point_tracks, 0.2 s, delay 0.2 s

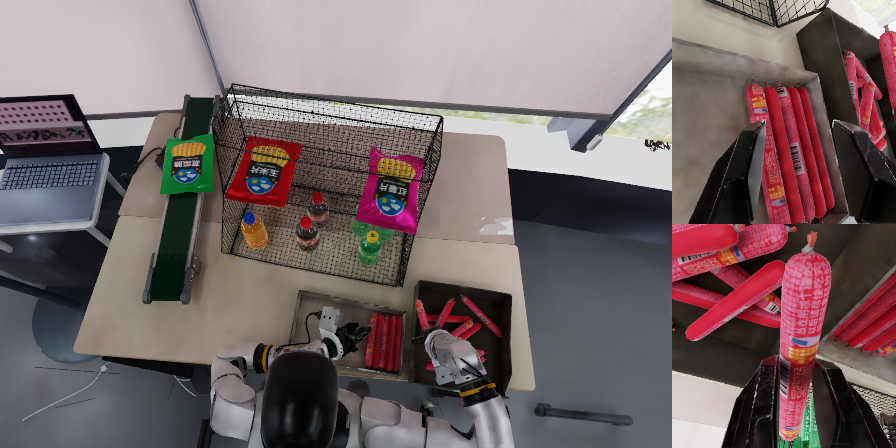R 223 267 999, -5 1 100, -97 24 -5, 15. L 65 257 1021, 72 -27 64, 66 0 -75, 38. Camera 1113, 1 -44 -90
0: (442.5, 347.8, 0.880)
1: (434.4, 331.6, 1.000)
2: (420.5, 335.3, 0.999)
10: (326.9, 349.5, 0.945)
11: (370.6, 329.2, 1.000)
12: (354.1, 324.9, 1.043)

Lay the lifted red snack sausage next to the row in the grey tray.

0: (420.7, 358.5, 0.887)
1: (402.2, 336.5, 1.004)
2: (394.6, 337.2, 0.999)
10: (319.7, 348.4, 0.951)
11: (366.2, 328.0, 0.990)
12: (351.8, 322.2, 1.038)
